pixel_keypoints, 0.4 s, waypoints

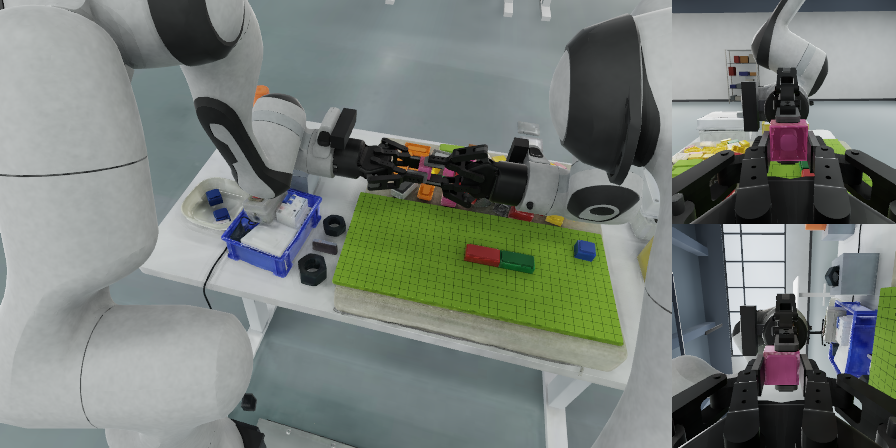R 178 -97 787, -97 -19 18, 0 68 74, 30. L 152 -100 794, 96 20 -18, -27 71 -65, 29. Camera 679, 0 -68 -74

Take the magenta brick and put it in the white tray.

R664438500598413511595428489 L518402498581423511581414487
